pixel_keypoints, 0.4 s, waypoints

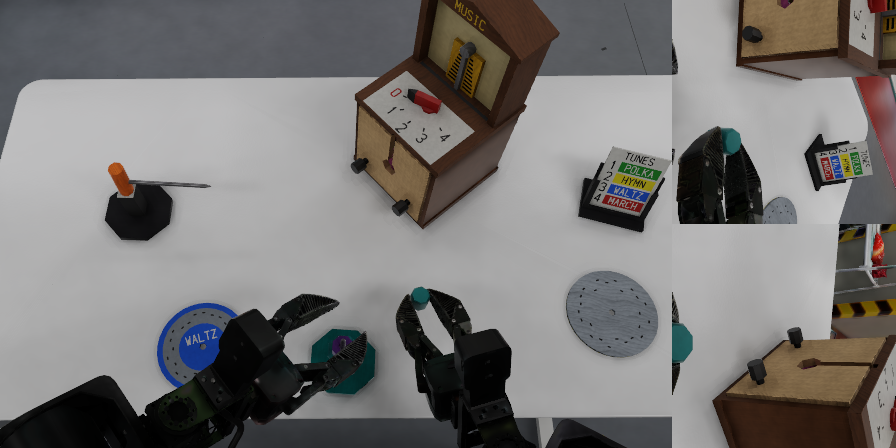R 111 99 798, -22 -59 78, 97 -22 11, 23. L 14 118 734, 67 -31 67, 65 68 -33, 46. Camera 858, -1 -44 -90

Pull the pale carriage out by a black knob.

R630716556591618553604614549 L458638548544602539512550536
